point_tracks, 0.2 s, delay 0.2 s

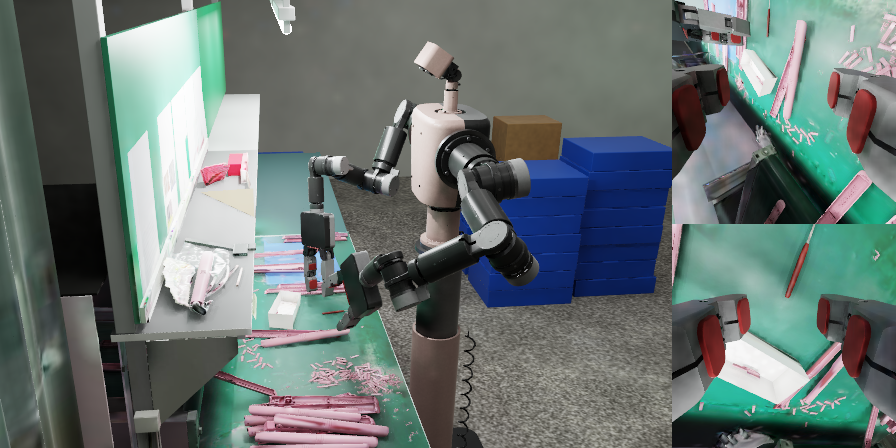R -54 223 2154, 3 99 12, 55 9 -83, 77. L 4 225 1792, -28 35 89, 23 93 -29, 106. Camera 1027, 0 -94 -34
0: (318.4, 255.4, 2.139)
1: (312.1, 288.5, 2.194)
2: (327.5, 293.5, 2.113)
10: (350.4, 294.1, 1.684)
11: (342.8, 327.3, 1.773)
12: (332.4, 283.4, 1.810)

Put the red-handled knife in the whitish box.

0: (323.8, 258.5, 2.128)
1: (317.5, 289.3, 2.198)
2: (331.5, 297.8, 2.105)
